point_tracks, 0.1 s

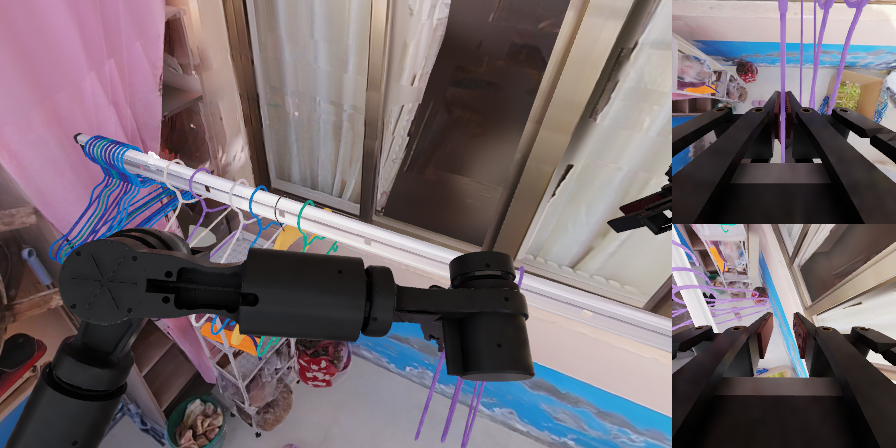R 454 -11 626, -14 25 96, 72 -64 27, 26. L 189 209 687, 15 46 88, 90 30 -31, 5. Camera 2086, 0 -73 -68
0: (705.0, 191.9, 0.511)
1: (618.9, 226.7, 0.620)
2: (634.4, 207.8, 0.633)
10: (454.1, 329.9, 0.582)
11: (453.9, 348.8, 0.684)
12: (439.3, 343.0, 0.691)

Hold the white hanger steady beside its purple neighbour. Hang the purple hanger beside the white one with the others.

0: (705.0, 191.9, 0.511)
1: (618.6, 227.0, 0.620)
2: (634.6, 207.5, 0.633)
10: (454.7, 332.3, 0.586)
11: (453.1, 348.2, 0.689)
12: (441.6, 343.6, 0.695)
